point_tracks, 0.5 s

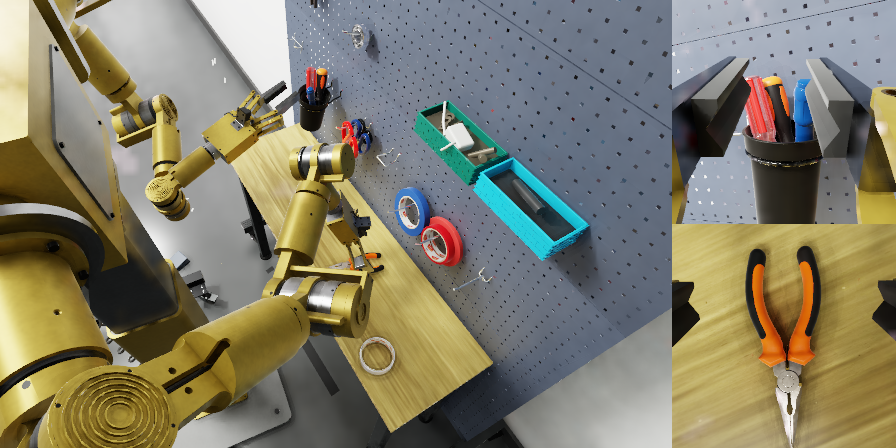R 79 74 1075, 38 50 78, 10 82 -57, 91. L -116 -317 1024, 71 -66 27, 71 66 -26, 32. Camera 984, 0 -58 -82
0: (350.5, 230.3, 0.981)
1: (364.1, 235.1, 1.106)
2: (370.5, 272.7, 1.043)
10: (249.8, 122.0, 0.992)
11: (295.1, 98.8, 1.017)
12: (280.3, 86.3, 1.031)

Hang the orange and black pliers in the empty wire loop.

0: (353.1, 237.2, 1.005)
1: (364.4, 242.9, 1.128)
2: (371.9, 275.6, 1.072)
10: (249.8, 122.1, 0.992)
11: (295.3, 99.0, 1.017)
12: (280.2, 86.1, 1.031)
